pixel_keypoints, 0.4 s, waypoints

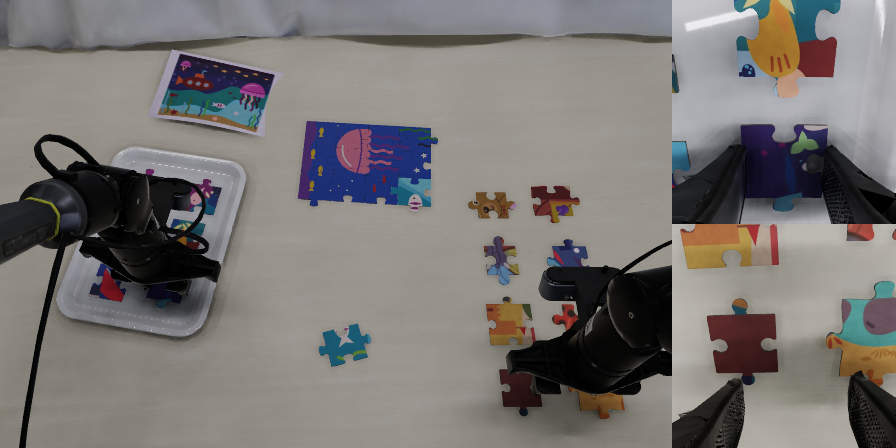R 256 175 695, -2 51 86, 100 1 1, 53. L -216 72 796, 1 45 89, 98 18 -11, 43. Camera 754, 0 -47 -88

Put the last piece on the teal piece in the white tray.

R760676502689731502750731502 L304524500360593499303576501
